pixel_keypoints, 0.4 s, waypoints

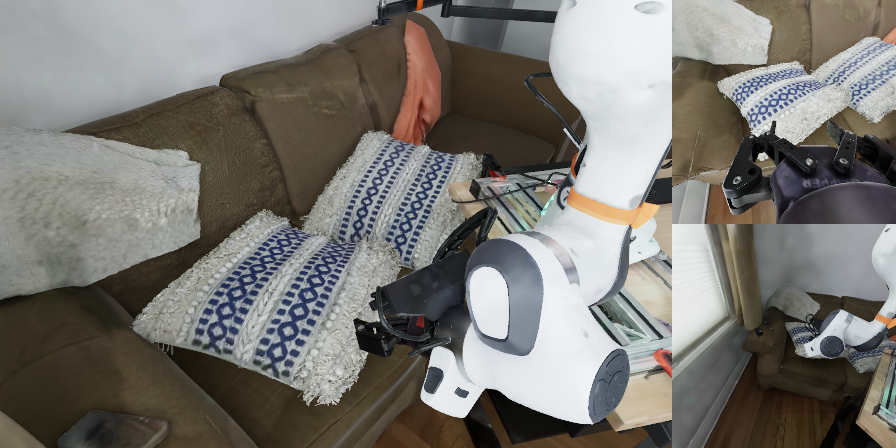R 69 147 631, -50 1 87, 83 -28 48, 88. Camera 844, 0 -75 -66

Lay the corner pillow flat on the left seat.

done
